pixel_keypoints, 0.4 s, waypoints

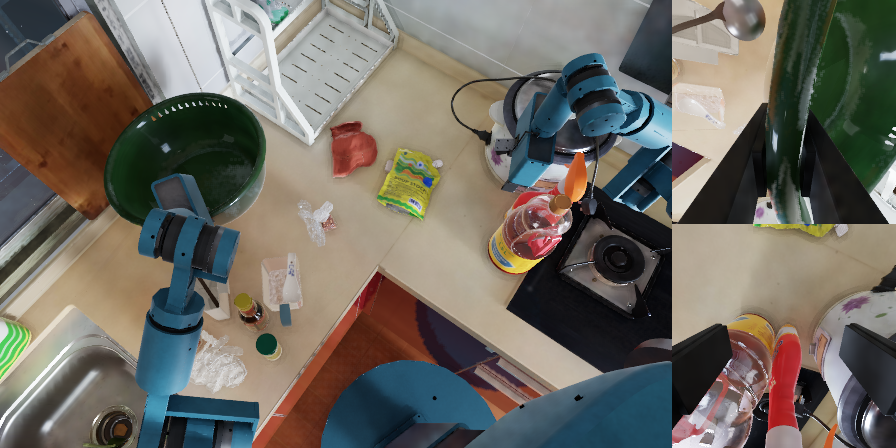R 352 -108 959, 0 37 93, 27 -90 36, 72. L -231 -11 841, -9 -7 99, -36 -93 -10, 13. Camera 1074, 0 -38 -92

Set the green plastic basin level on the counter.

R699373502673450502679392502 L400507672403486649405500648
